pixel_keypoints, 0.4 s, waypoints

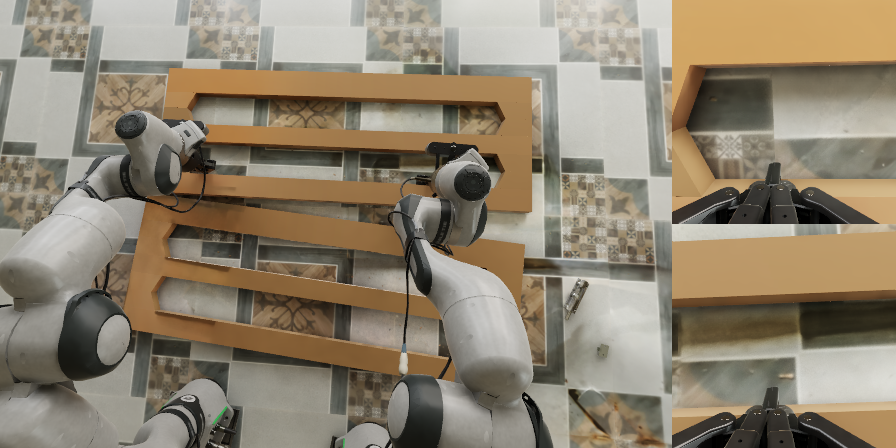R 288 -125 972, 9 -14 99, 99 10 -7, 0. L -408 -166 1036, 5 11 99, 99 8 -6, 0. Camera 1003, -6 -12 -99

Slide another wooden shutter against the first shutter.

R605480501591476502601478502 L348424495373441495364439496
